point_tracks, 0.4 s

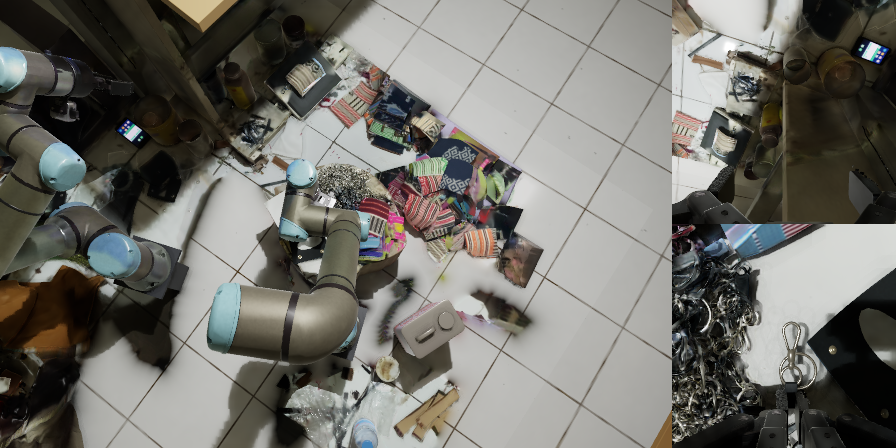R -84 -50 1361, 0 24 97, -45 87 -21, 8. L -523 -335 1025, 17 -24 96, -95 -30 9, 88. Camera 1349, 0 -24 -97
0: (306.6, 196.6, 1.244)
1: (311.2, 204.1, 1.364)
2: (307.1, 211.8, 1.358)
10: (77.3, 78.4, 0.911)
11: (94.3, 76.3, 1.030)
12: (135.4, 88.5, 1.020)

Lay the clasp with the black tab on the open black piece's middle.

0: (305.8, 196.5, 1.234)
1: (310.0, 205.1, 1.352)
2: (307.1, 210.8, 1.348)
